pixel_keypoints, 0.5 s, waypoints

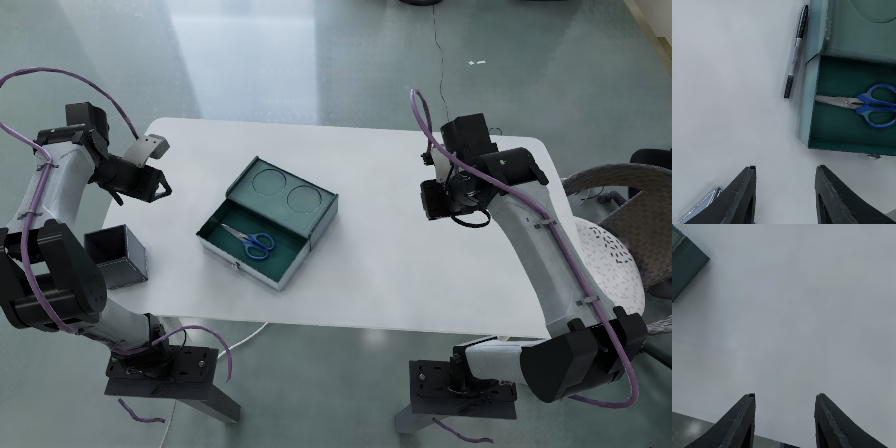R 190 -38 789, -12 12 99, 98 -16 14, 31. L -372 -74 872, 28 17 95, 91 28 -32, 31. Camera 918, 2 -51 -86

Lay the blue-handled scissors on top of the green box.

R506458590480486568498470576 L308453651356482619346472624
